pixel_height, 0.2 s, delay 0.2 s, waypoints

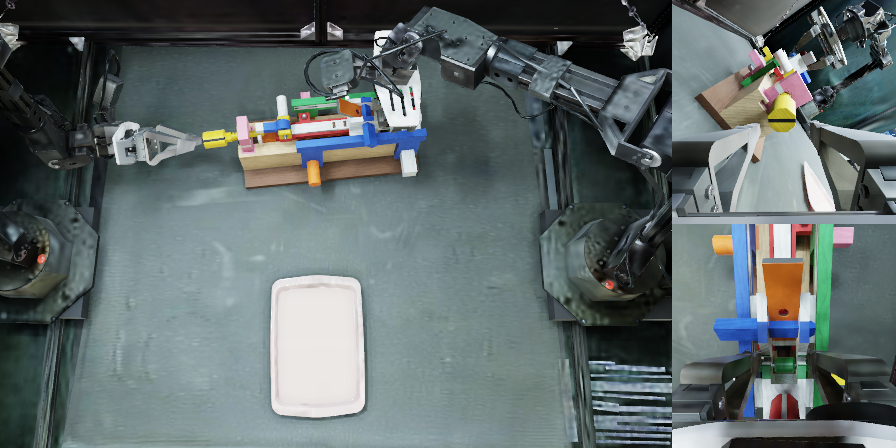R 85 860 407, -17 99 -3, -10 1 99, 40. L -222 903 369, 99 0 11, 5 -85 -52, 42. Camera 993, 1 97 25, 100 -1 0

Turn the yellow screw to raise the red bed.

R368112134500500500460 L193143090500500500501
